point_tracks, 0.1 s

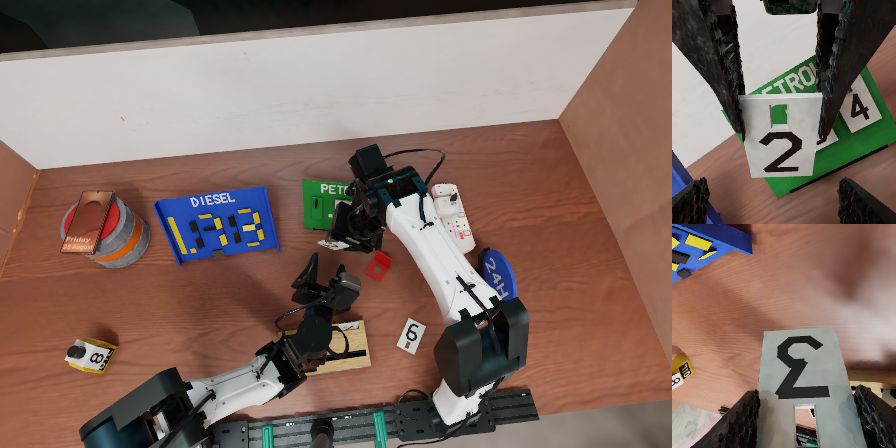R 5 36 742, -47 39 79, 87 37 33, 44. L -18 82 738, 17 -84 52, 85 39 35, 58. Camera 878, -2 -45 -89
0: (370.0, 217.9, 0.648)
1: (324.7, 236.0, 0.731)
2: (351.3, 247.0, 0.753)
10: (315.7, 321.1, 0.675)
11: (343.2, 270.6, 0.751)
12: (310.6, 257.3, 0.724)

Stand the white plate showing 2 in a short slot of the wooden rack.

0: (370.4, 218.1, 0.644)
1: (327.1, 237.1, 0.730)
2: (349.2, 246.2, 0.747)
10: (300.2, 324.4, 0.667)
11: (327.2, 273.5, 0.748)
12: (294.1, 260.6, 0.719)
